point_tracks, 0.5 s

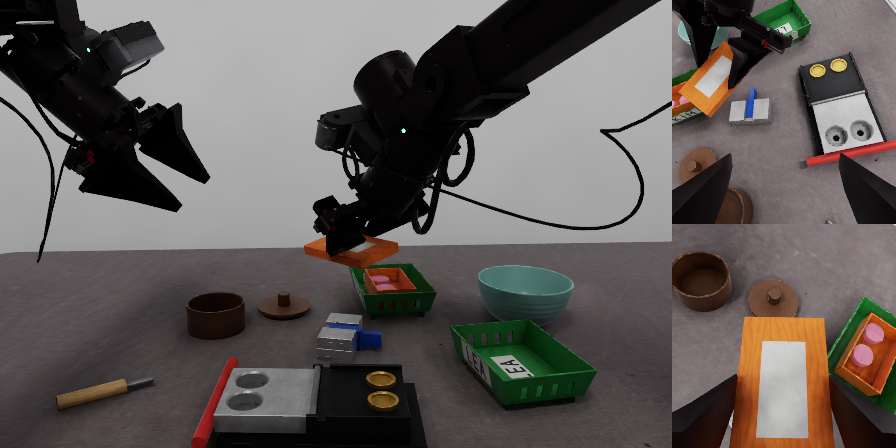R 19 19 675, -36 57 74, 74 -31 60, 59. L -149 -36 577, 74 65 17, -18 43 -88, 69. Camera 307, 0 -97 -23
0: (399.3, 174.7, 0.587)
1: (327.3, 251.9, 0.651)
2: (376.8, 229.7, 0.699)
10: (84.7, 103.7, 0.557)
11: (164.1, 205.7, 0.537)
12: (201.3, 171.2, 0.616)

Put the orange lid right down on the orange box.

0: (397.8, 188.2, 0.643)
1: (347.0, 254.3, 0.725)
2: (393.2, 240.1, 0.753)
10: (84.6, 103.9, 0.556)
11: (164.0, 206.0, 0.537)
12: (201.3, 171.3, 0.616)
